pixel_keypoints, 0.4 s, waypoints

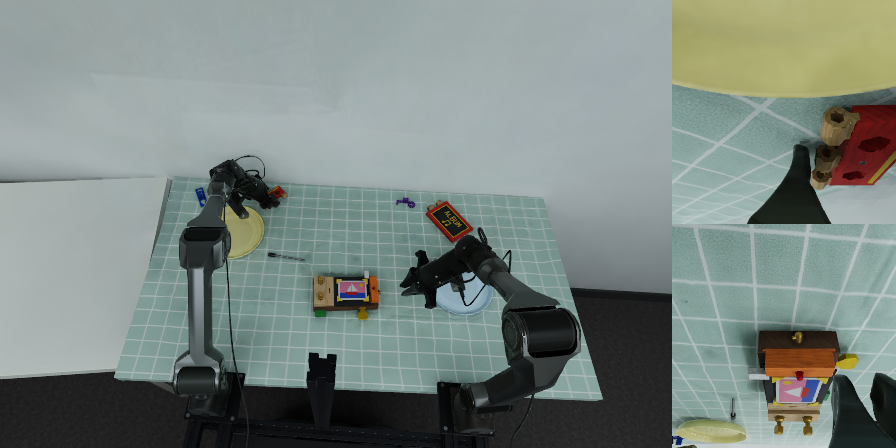R 179 165 988, -52 48 71, 5 84 -53, 15. L -207 -85 1232, 38 22 90, -58 -70 42, 61. Camera 1025, 3 -53 -85

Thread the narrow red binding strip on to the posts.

R603569500569586502571609498 L414442503429448501441471505
